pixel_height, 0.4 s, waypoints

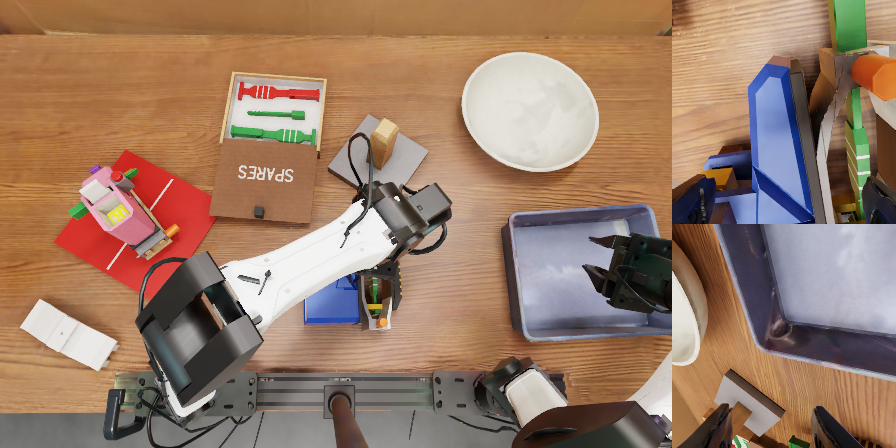R 399 629 151, -16 85 50, -19 47 -86, 39. L 40 712 163, -15 99 7, 97 16 -16, 66. Camera 816, 1 95 30, 100 -1 0

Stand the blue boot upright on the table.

R595255187500500500499 L351262063501501501501
